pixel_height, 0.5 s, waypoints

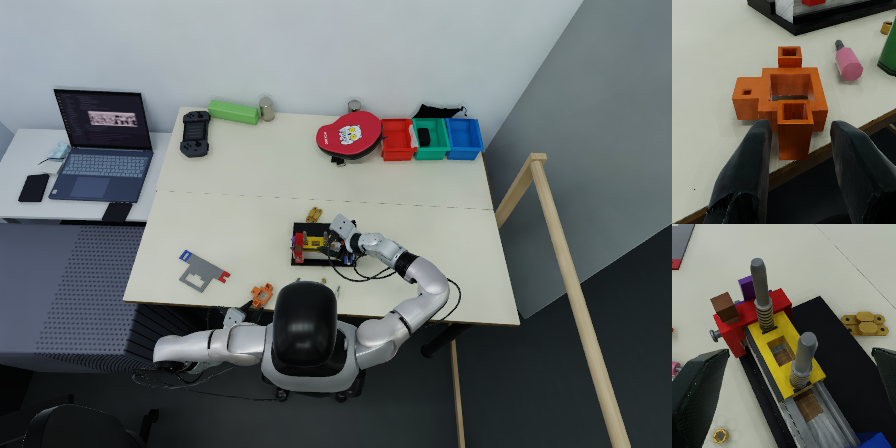R -2 979 488, -75 53 41, 48 0 88, 81. L -212 1102 315, 51 27 82, 85 0 -53, 31. Camera 1126, 2 88 48, 100 -2 0

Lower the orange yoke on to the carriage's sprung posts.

R328237147500500500501 L256306024501500501469
